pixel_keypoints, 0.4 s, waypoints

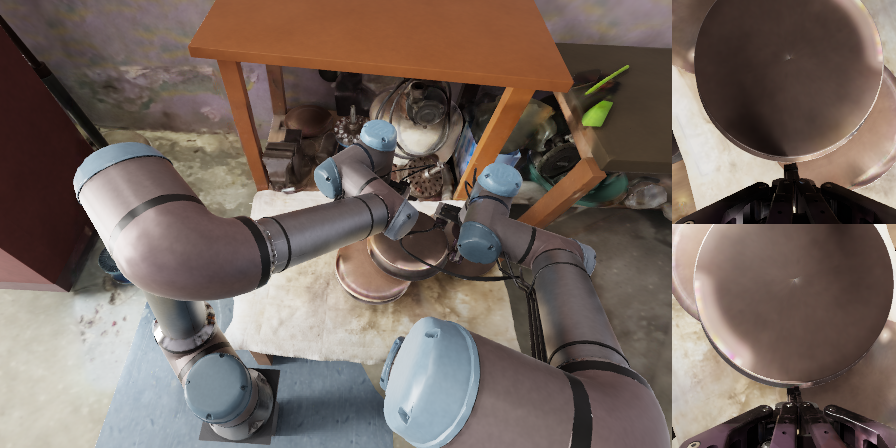R 310 85 941, -3 56 83, 44 -74 51, 0. L 91 -8 989, 0 58 82, -44 73 -52, 0. Camera 951, 2 -57 -82

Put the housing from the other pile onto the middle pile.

R617519490602559491604550491 L525460488520507487525496492
